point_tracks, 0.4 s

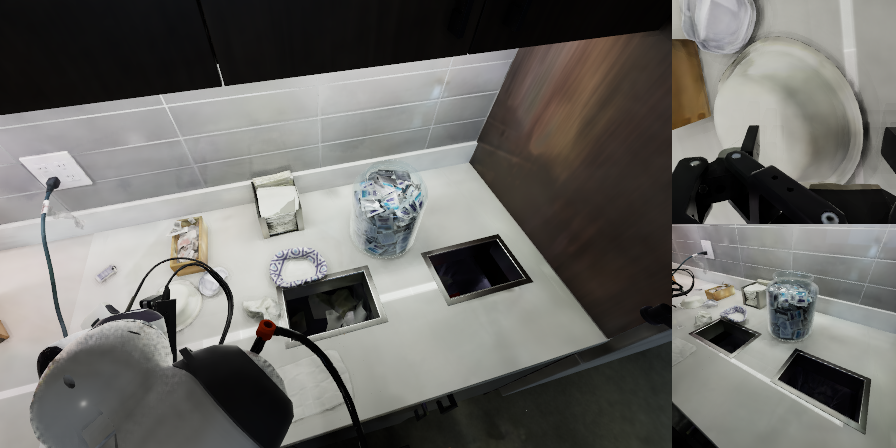R -447 259 831, 0 9 100, 5 99 -9, 88. Camera 855, 0 -61 -79
0: (140.5, 332.7, 0.711)
1: (168.2, 300.4, 0.835)
2: (168.6, 341.7, 0.826)

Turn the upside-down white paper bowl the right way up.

0: (140.7, 331.0, 0.728)
1: (167.8, 300.3, 0.853)
2: (167.0, 340.9, 0.842)
